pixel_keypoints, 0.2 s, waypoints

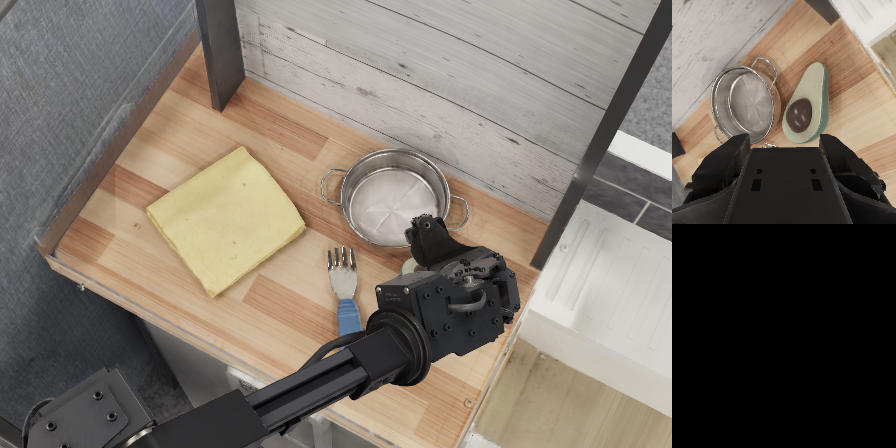R 79 36 796, -7 -9 99, 37 92 11, 51. Camera 843, 0 -39 -92

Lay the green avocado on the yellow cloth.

R641641517594530512618652515
